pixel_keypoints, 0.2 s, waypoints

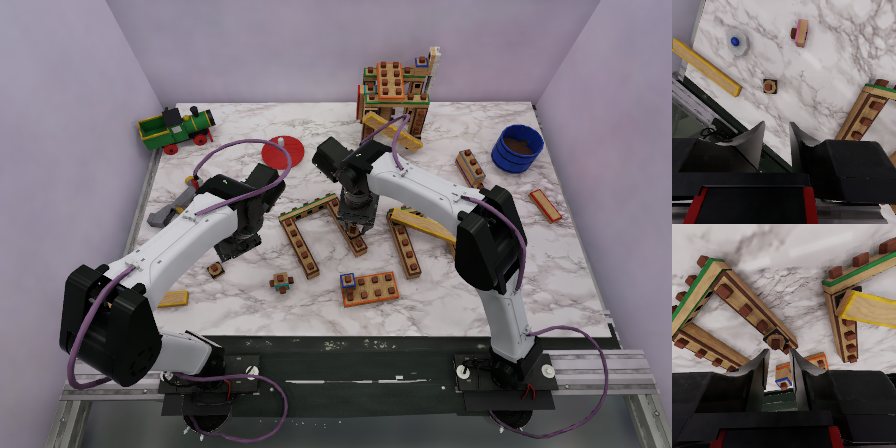R 45 3 878, 6 25 97, 98 19 -11, 32. L -223 59 802, -47 19 86, 75 -43 50, 37. Camera 848, 0 -48 -88

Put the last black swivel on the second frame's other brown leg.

R520472475506492479532499479 L391519510397542506376558511
